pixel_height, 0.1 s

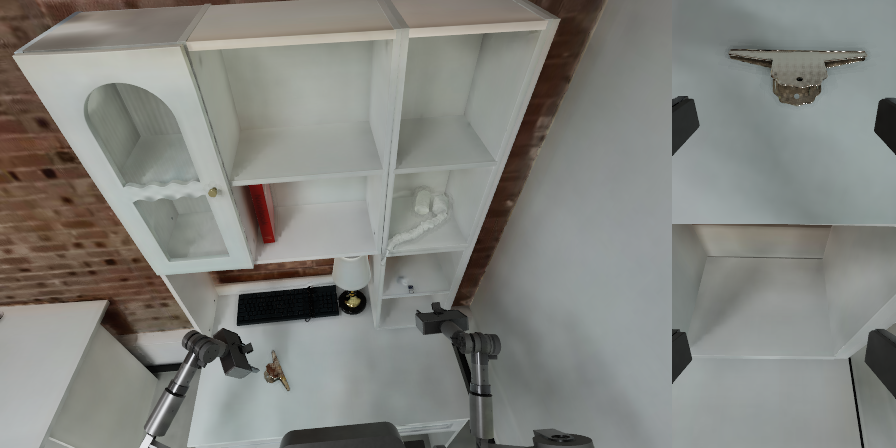R 308 1149 669, -8 68 73, 100 1 10, 80. L -339 1221 531, 36 91 20, 47 0 -88, 80. Camera 1379, -2 71 70, 100 3 0

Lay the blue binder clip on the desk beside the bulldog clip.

R422297279496497500500 L252360154500500500500
